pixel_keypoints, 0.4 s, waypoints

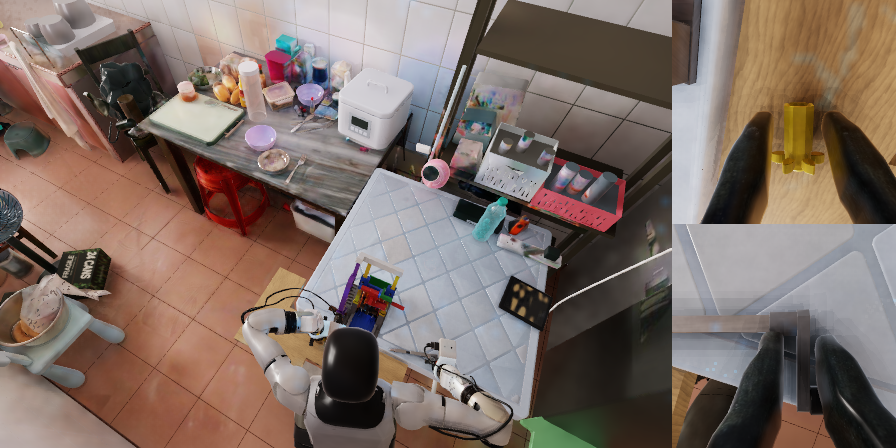R 321 443 1125, 5 9 99, 98 16 -6, 18. L -44 379 1170, 14 59 80, -19 81 -56, 30. Camera 1199, 2 -57 -82

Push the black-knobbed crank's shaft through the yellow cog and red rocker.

R609725500596705499602707500 L480650501486673508487664494
